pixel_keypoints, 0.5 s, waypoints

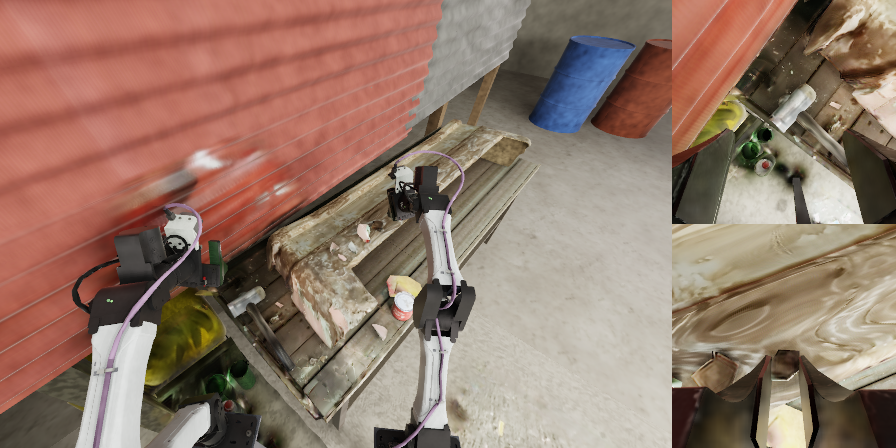R 188 -40 906, -33 -12 94, 91 -30 28, 22. L -314 100 660, 8 -23 97, 99 8 -6, 87. Camera 869, 1 -70 -71

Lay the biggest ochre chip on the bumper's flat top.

R577491513551490512560486510 L339595500393565499349559500
